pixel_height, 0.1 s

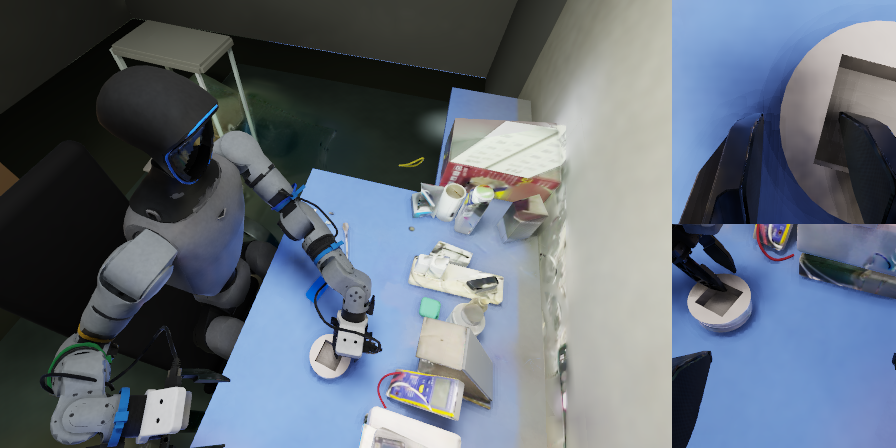R -170 570 50, 83 56 9, 8 4 -100, 82. L 27 746 170, -11 82 -57, -98 -1 17, 34. Camera 782, 1 82 57, 100 -1 0

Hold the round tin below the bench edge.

R220412211 L347356033500500500495
